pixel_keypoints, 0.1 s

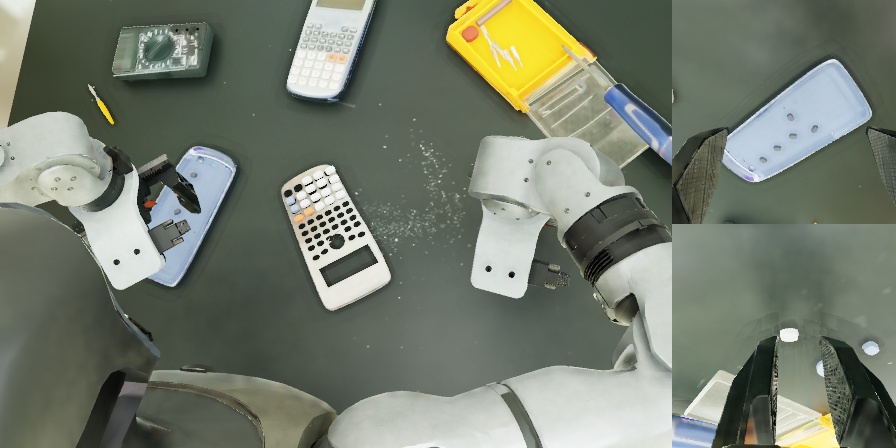R 190 -15 704, 31 13 94, -92 -23 33, 21. L -179 7 720, 25 34 91, -88 46 7, 79. Camera 702, -25 -33 -91

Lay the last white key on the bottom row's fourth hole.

R688451509719489507672472509 L258442500279546500368475500
